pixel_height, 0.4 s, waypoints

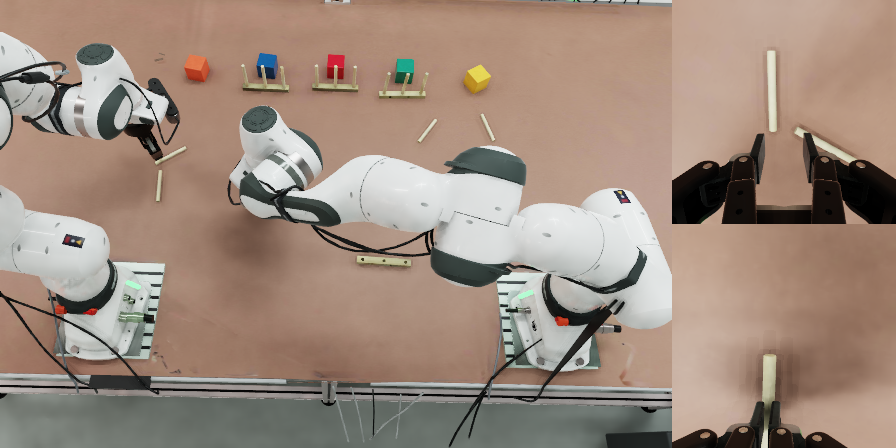R -138 1140 574, -1 100 2, -100 -1 -6, 8. L -448 1096 685, 0 100 0, 56 0 -83, 35. Camera 1169, 1 91 40, 100 -2 0

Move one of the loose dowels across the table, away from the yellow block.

R276201019498500498492 L154150074500500500501
